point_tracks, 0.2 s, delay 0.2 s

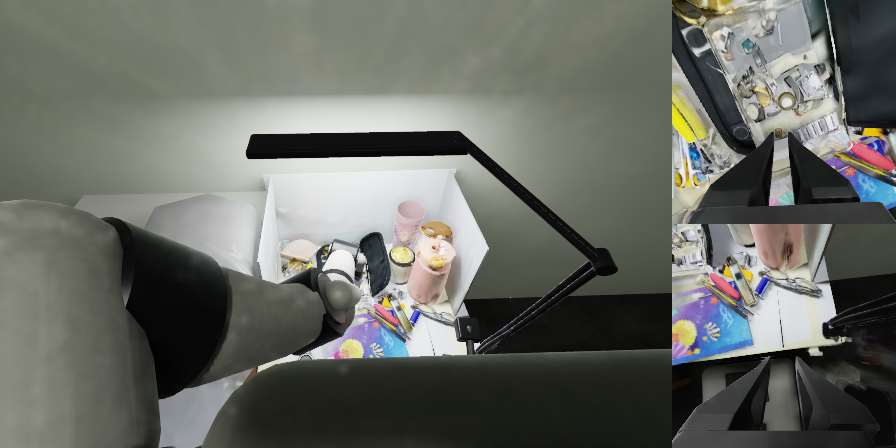R 250 307 651, 4 20 98, 100 6 -5, 30. L 21 186 856, 8 50 87, 97 18 -19, 17. Base. Camera 783, 0 -69 -73
0: (474.7, 384.1, 0.534)
1: (439.9, 365.1, 0.653)
2: (463.7, 367.2, 0.650)
10: (340.6, 274.9, 0.752)
11: (349.7, 291.1, 0.852)
12: (337.1, 288.3, 0.860)
base: (0.000, 0.000, 0.000)

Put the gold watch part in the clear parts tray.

0: (474.1, 386.1, 0.536)
1: (439.2, 366.6, 0.655)
2: (463.6, 368.7, 0.652)
10: (342.7, 273.5, 0.707)
11: (354.6, 292.2, 0.804)
12: (336.0, 287.9, 0.814)
